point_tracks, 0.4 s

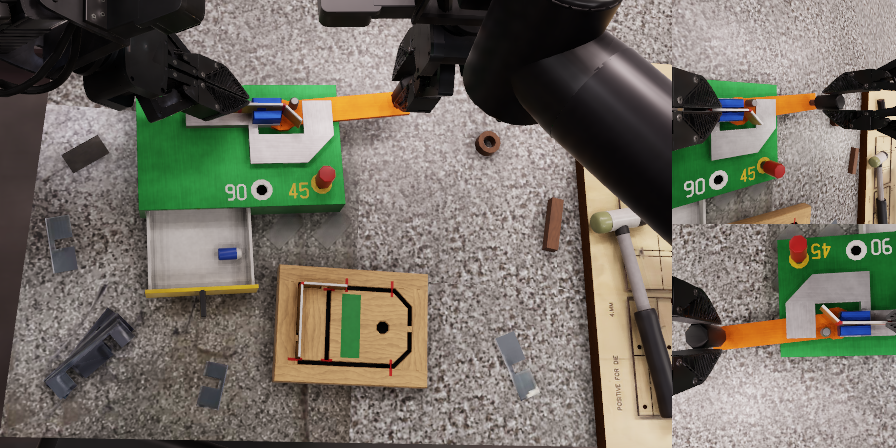R 75 -141 862, -18 24 95, -4 -97 23, 23. L -105 -125 835, 57 16 80, 5 97 -23, 2. Camera 866, 18 -23 -96
0: (443.6, 35.1, 0.747)
1: (409.6, 107.0, 0.857)
2: (406.9, 68.4, 0.867)
10: (139.7, 61.6, 0.738)
11: (231.2, 109.8, 0.832)
12: (230.7, 89.4, 0.837)

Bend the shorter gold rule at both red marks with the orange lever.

0: (443.6, 35.4, 0.747)
1: (409.2, 100.7, 0.859)
2: (407.4, 74.9, 0.865)
10: (151.2, 61.3, 0.738)
11: (241.5, 108.9, 0.832)
12: (240.9, 90.2, 0.837)
